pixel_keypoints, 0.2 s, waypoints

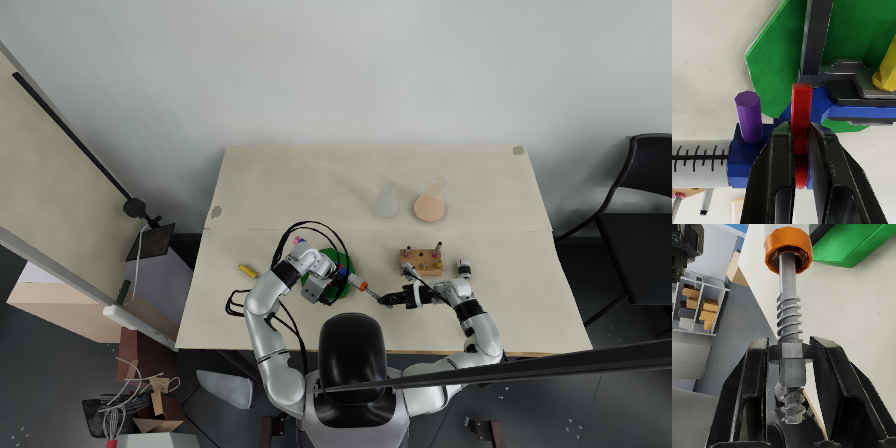R 127 207 985, -93 19 33, 35 12 93, 23. L -9 150 1027, 17 27 95, -80 -52 30, 9. Camera 1053, -3 -53 -85

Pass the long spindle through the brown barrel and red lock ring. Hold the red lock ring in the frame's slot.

R589604501544613512546612490 L488569499494575498499582501
